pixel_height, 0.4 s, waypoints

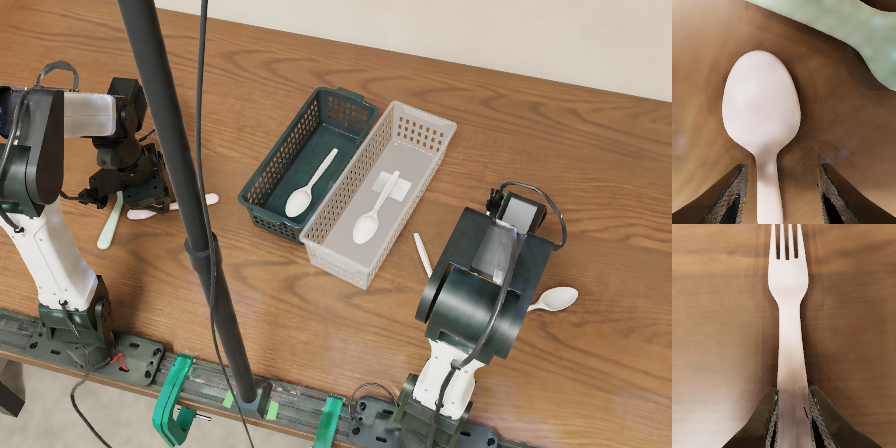R 256 956 562, 14 80 59, 97 1 -25, 18. L -303 956 668, 17 98 8, -26 -4 97, 42. Camera 977, 0 84 54, 100 0 0

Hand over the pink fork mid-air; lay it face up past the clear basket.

R490251021500500500482 L162205014496501497499
